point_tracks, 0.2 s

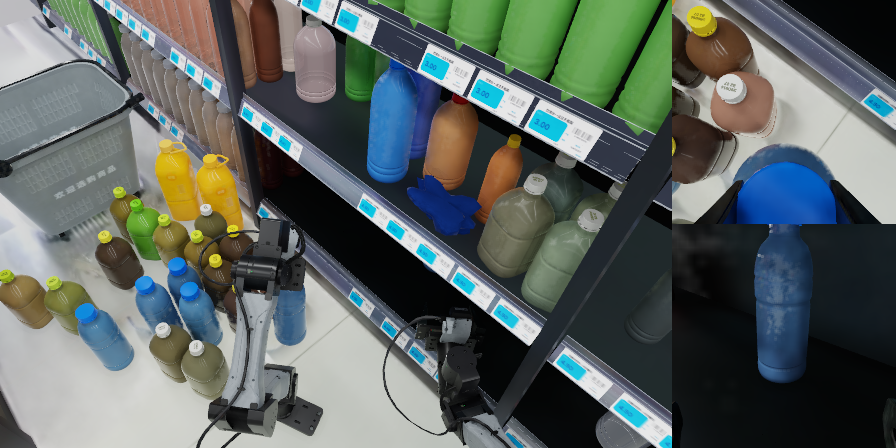R 253 194 1097, 10 -75 66, 99 5 -9, 98. L -109 107 1065, 8 10 99, 99 11 -9, 41. Camera 1197, 0 -66 -75
0: (451.0, 359.4, 1.018)
1: (421.6, 308.3, 1.102)
2: (474.4, 311.7, 1.091)
10: (275.1, 272.7, 0.946)
11: (300.1, 274.1, 1.062)
12: (273.0, 270.9, 1.068)

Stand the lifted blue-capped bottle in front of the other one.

0: (449.7, 381.1, 0.990)
1: (405.0, 334.8, 1.063)
2: (456.4, 325.1, 1.076)
10: (287.2, 265.3, 0.920)
11: (311.2, 263.2, 1.033)
12: (302.6, 260.5, 1.038)
